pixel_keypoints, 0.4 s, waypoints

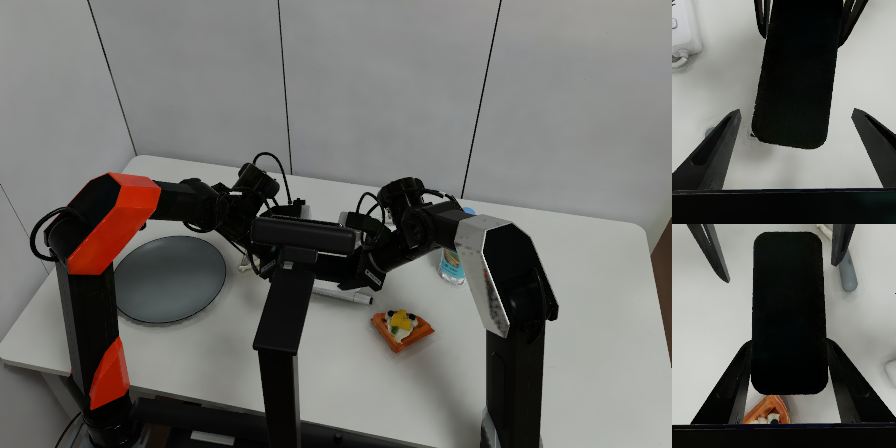R 22 88 1079, -70 39 61, 21 -69 69, 57. L -61 79 1086, 71 52 47, -5 70 -71, 93. Camera 945, -1 -71 -71

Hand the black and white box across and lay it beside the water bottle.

R563538500510586513514562487 L367465454420560453429485460
